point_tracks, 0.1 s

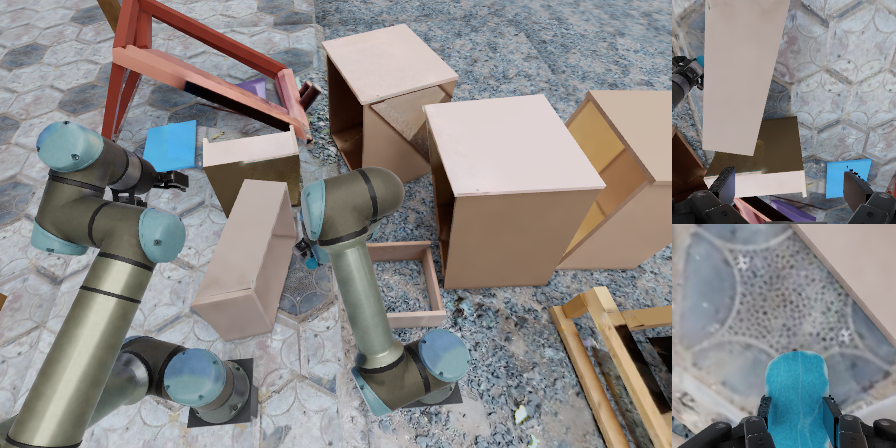R -77 140 1402, 1 56 83, -66 -62 43, 43. L -401 -84 823, -3 9 100, -100 6 -3, 88. Camera 1308, -1 -56 -83
0: (315.0, 243.6, 1.303)
1: (321.8, 264.6, 1.388)
2: (311.7, 254.0, 1.416)
10: (136.7, 176.2, 0.704)
11: (140.9, 189.2, 0.822)
12: (187.6, 186.8, 0.825)

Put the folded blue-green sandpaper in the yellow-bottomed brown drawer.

0: (317.2, 243.2, 1.295)
1: (324.0, 264.4, 1.380)
2: (313.7, 253.8, 1.408)
10: (141.5, 176.7, 0.709)
11: (145.4, 189.3, 0.827)
12: (191.6, 187.9, 0.830)
